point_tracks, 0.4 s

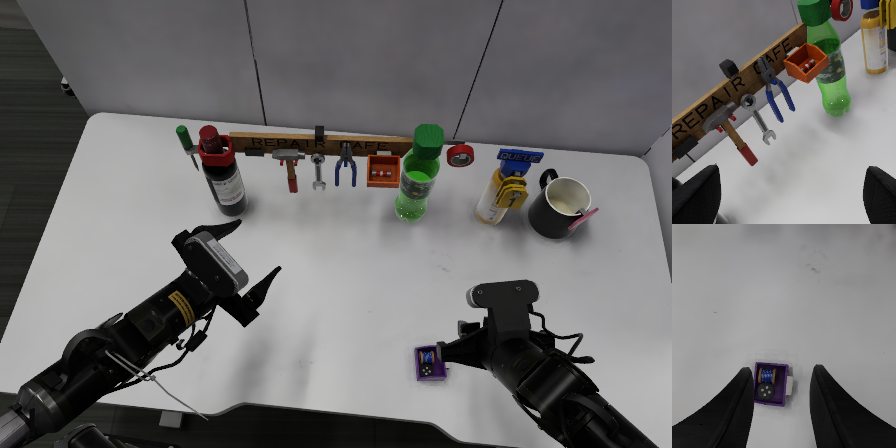R 191 142 733, -11 -11 99, 99 -7 10, 29. L -115 37 733, 56 -46 69, 65 76 -2, 78. Camera 938, 0 -46 -89
0: (513.8, 358.9, 0.614)
1: (458.3, 329.2, 0.731)
2: (492.7, 326.0, 0.735)
10: (185.9, 300.1, 0.651)
11: (275.1, 278.1, 0.732)
12: (228.7, 224.0, 0.735)

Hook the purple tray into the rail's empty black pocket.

0: (565.8, 374.5, 0.563)
1: (494.0, 312.6, 0.666)
2: (529.8, 306.7, 0.673)
10: (241.7, 312.0, 0.720)
11: (323.5, 317.0, 0.789)
12: (299.3, 255.0, 0.801)
